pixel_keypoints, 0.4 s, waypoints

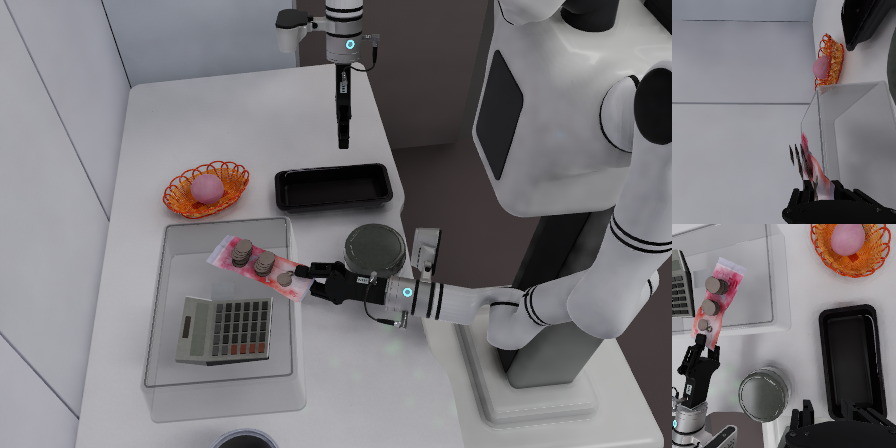R 13 -156 983, 1 81 58, -3 -58 81, 37. L -53 87 904, -98 -16 16, 2 65 76, 27. Camera 855, 0 -65 -76

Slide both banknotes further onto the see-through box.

R508271499508380503506359498 L556604496484598498482571494
